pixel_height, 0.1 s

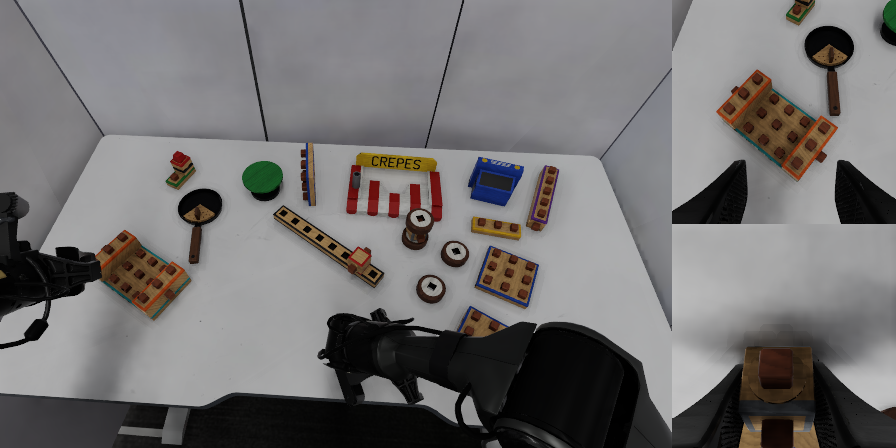R 124 679 190, 49 86 16, -32 1 95, 31. L -337 444 241, -7 77 63, 99 0 11, 46. Camera 695, 0 83 56, 100 0 0

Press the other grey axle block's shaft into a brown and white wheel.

R409357016501500501469 L066264251500500500501
